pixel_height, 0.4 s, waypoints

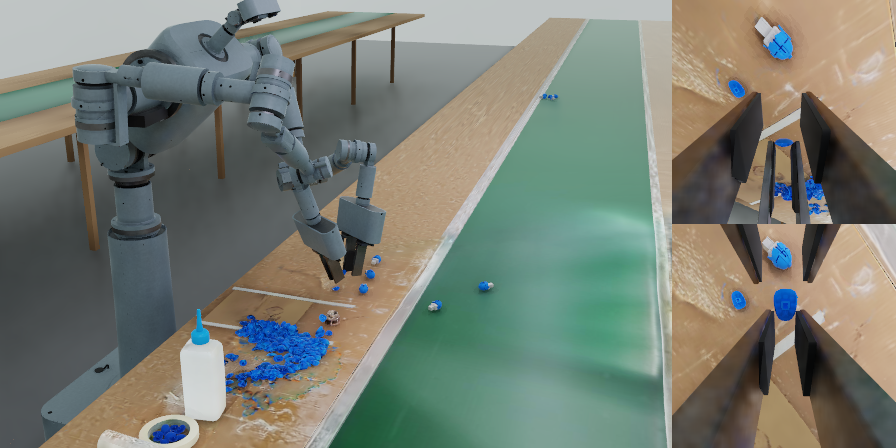R 0 788 1779, 31 93 22, 56 0 -83, 15. L 43 784 1811, -14 99 -10, 58 0 -82, 30. Camera 865, 0 34 94, 100 0 0

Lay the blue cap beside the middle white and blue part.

R336275077500500500496 L347270083500500500500
